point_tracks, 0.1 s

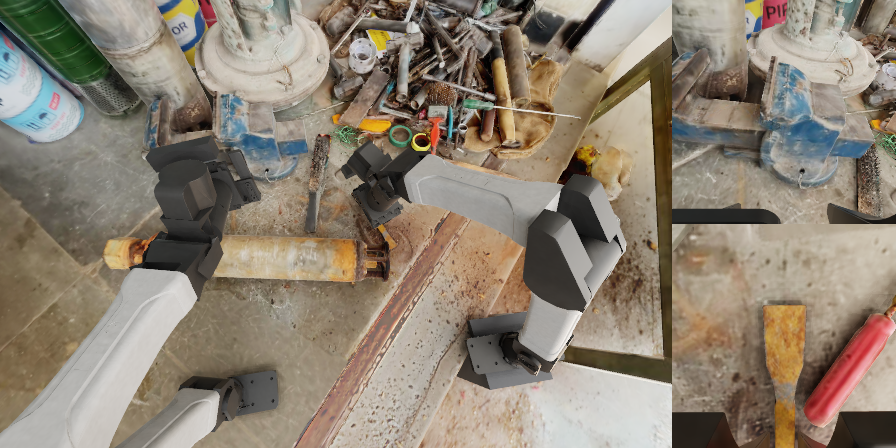R 108 1 694, -10 19 98, 87 -46 18, 24. L -211 -85 562, -13 -68 72, 98 -21 -3, 74. Camera 663, 0 -35 -94
0: (393.3, 213.4, 0.577)
1: (371.5, 228.3, 0.690)
2: (386.2, 220.2, 0.698)
10: (223.5, 222.3, 0.476)
11: (255.4, 177.5, 0.561)
12: (211.0, 187.5, 0.563)

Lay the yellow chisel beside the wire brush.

0: (394.5, 212.9, 0.572)
1: (376.1, 225.4, 0.688)
2: (382.8, 221.7, 0.691)
10: (223.5, 222.4, 0.476)
11: (255.3, 177.5, 0.561)
12: (211.1, 187.5, 0.563)
